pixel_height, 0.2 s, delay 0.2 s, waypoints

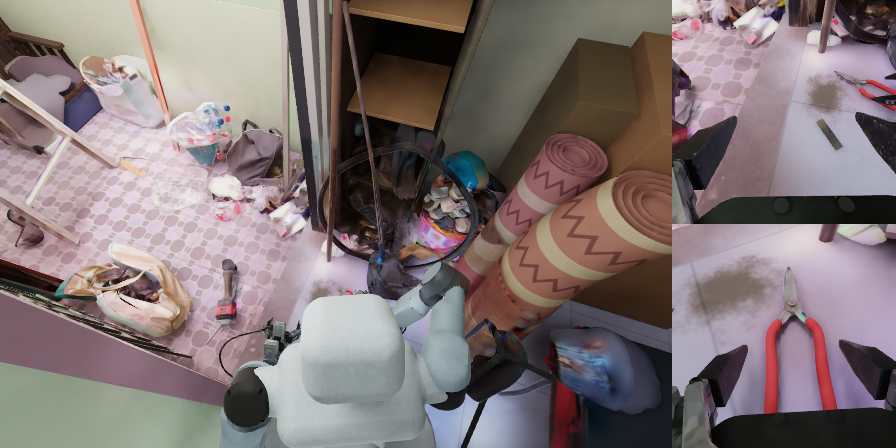R 43 1508 516, -51 67 54, 72 0 69, 87. L -209 1314 365, 8 58 81, 99 2 -11, 101. Camera 1535, -1 85 52, 100 1 0

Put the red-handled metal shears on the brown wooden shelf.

R348297015499503499502
